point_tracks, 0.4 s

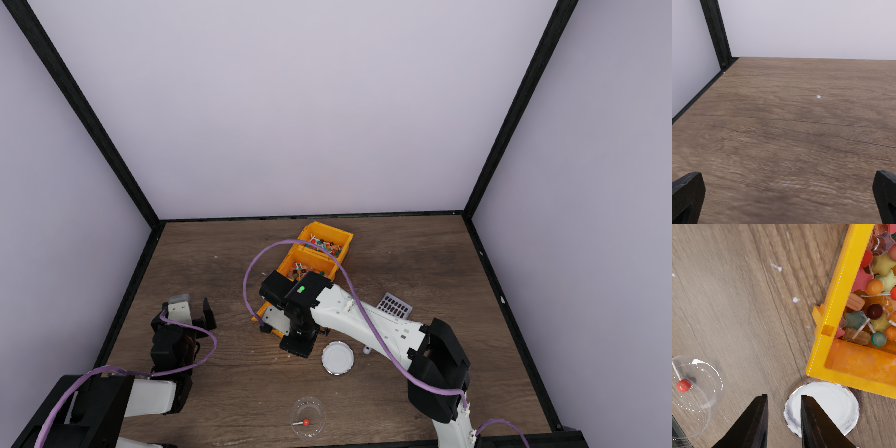R -86 287 747, -16 67 72, 29 -67 69, 17. L -394 217 838, -26 -55 79, 96 -15 22, 88. Camera 873, 1 -66 -75
0: (303.9, 322.5, 0.661)
1: (296.7, 352.6, 0.735)
2: (302.4, 338.2, 0.760)
10: (181.9, 344.2, 0.743)
11: (208.8, 301.6, 0.850)
12: (165.6, 309.9, 0.826)

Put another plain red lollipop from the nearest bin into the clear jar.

0: (301.1, 278.4, 0.732)
1: (286.8, 312.2, 0.793)
2: (294.2, 302.3, 0.821)
10: (181.9, 344.1, 0.743)
11: (208.8, 301.6, 0.850)
12: (165.4, 309.9, 0.826)
